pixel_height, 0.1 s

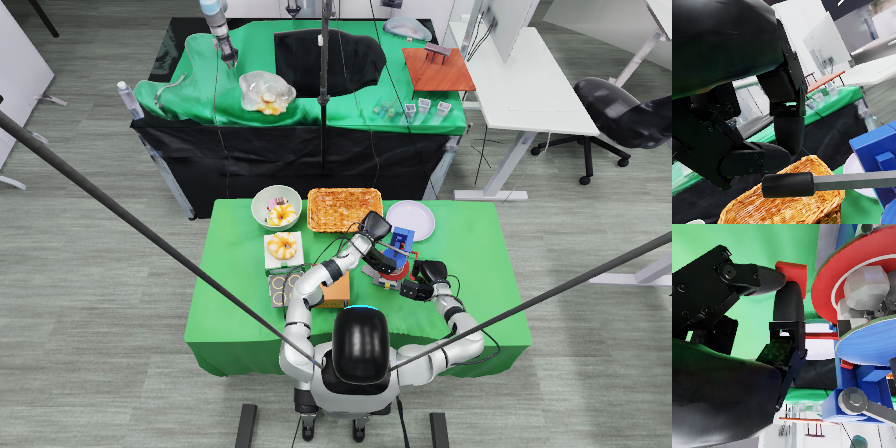R 288 1149 499, -21 96 19, -21 -23 95, 0, tips -2 85 120, 5 92 121, -40 49 63. L 138 1002 583, 0 92 38, -83 21 -51, 0, tips -12 -85 118, -8 -93 118, -51 -47 58. Camera 1265, 1 85 53, 100 -1 0

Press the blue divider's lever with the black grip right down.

R416277114499499499500t500500500 L376234263500500500500t500500500
